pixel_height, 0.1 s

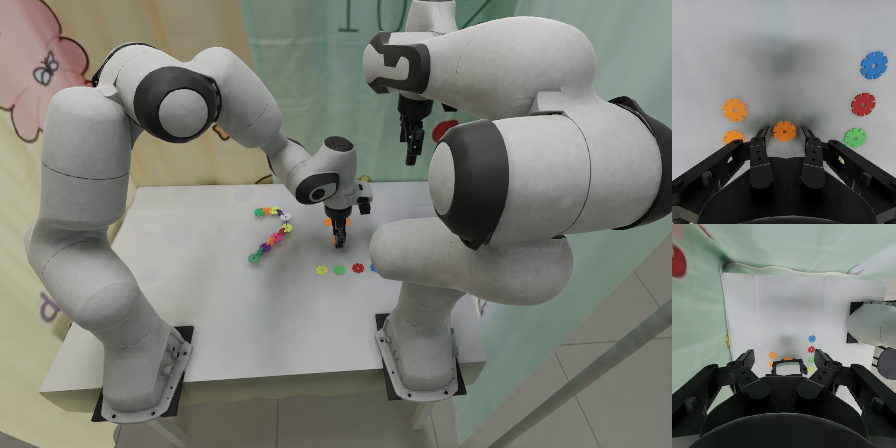R 170 554 745, -1 100 0, 4 0 -100, 85. L 4 845 721, -1 100 -1, 14 0 -99, 42. Camera 863, 0 74 67, 100 0 0

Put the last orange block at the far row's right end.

L338237018500500500475
